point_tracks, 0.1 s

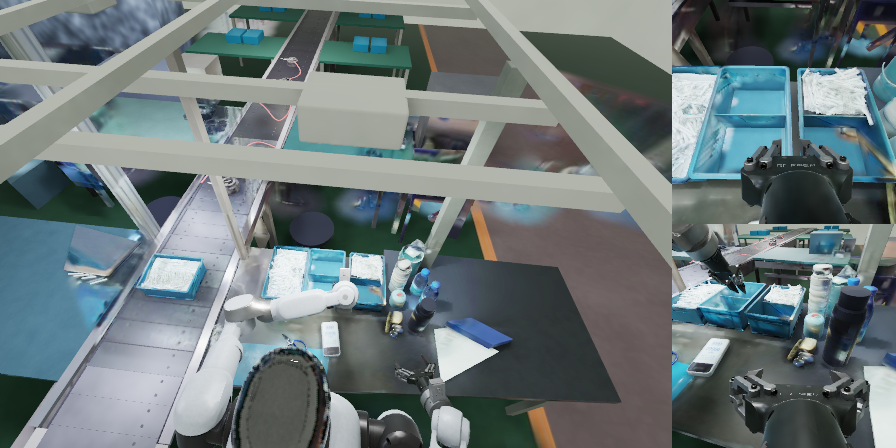R 270 498 1082, -15 -22 96, 99 -10 13, 102. L 32 271 1285, 1 9 100, 100 6 -2, 28. Camera 1298, 3 -65 -76
0: (421.9, 380.7, 0.966)
1: (392.3, 359.5, 1.074)
2: (423.4, 354.2, 1.090)
10: (343.6, 288.6, 1.166)
11: (348.6, 285.3, 1.285)
12: (337.9, 284.6, 1.286)

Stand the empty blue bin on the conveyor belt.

10: (345.0, 287.5, 1.173)
11: (349.6, 284.2, 1.292)
12: (339.0, 283.6, 1.292)
